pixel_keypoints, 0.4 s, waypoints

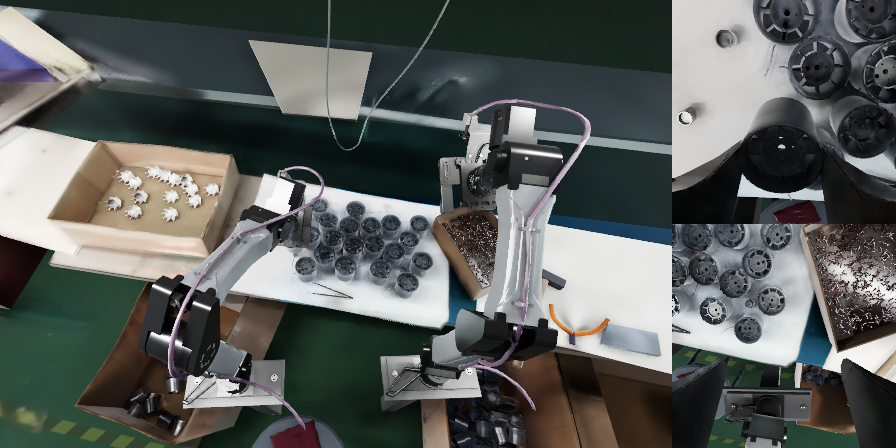R 263 -38 745, -4 3 100, 100 -5 4, 87. L -111 38 930, 7 0 100, 99 9 -7, 55. Camera 927, 2 -51 -86

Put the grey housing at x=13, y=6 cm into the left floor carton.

R654464500601474500652471500 L388549436415540449388545440
